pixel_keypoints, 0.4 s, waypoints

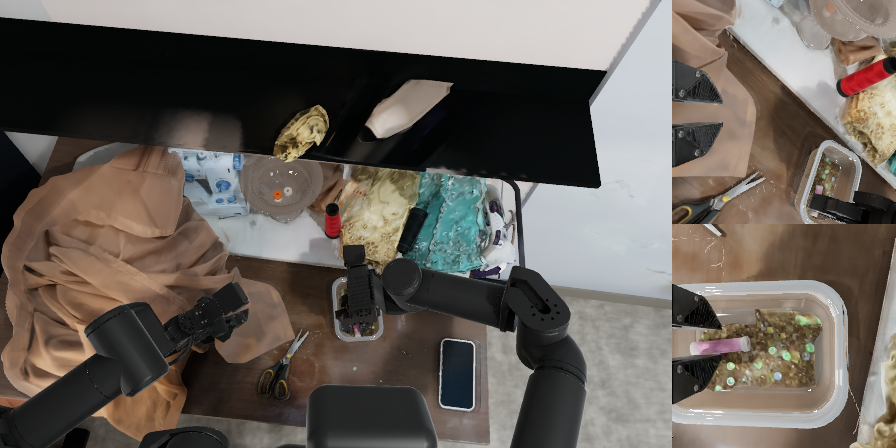R 50 240 1281, -3 46 89, 100 -6 6, 24. L -204 179 1147, 33 -5 94, 56 81 -15, 19. Camera 1281, 2 -46 -89

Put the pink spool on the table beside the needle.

R525630505512655504530653504 L373645500408636500400617500
